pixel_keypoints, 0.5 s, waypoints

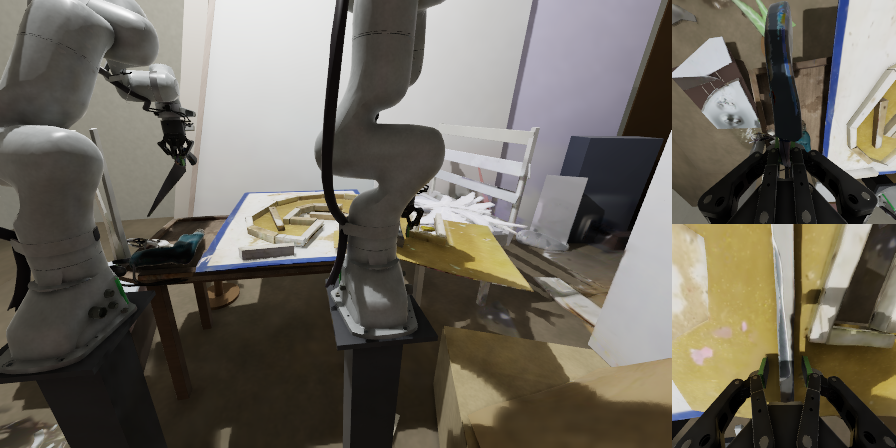R 213 31 993, -4 91 42, 99 8 -9, 55. L -629 -248 1168, 3 94 34, 100 -5 7, 14. Camera 414, 0 -93 -36

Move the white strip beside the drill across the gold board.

R566464499557513498567514502 L339362500348408500343409500
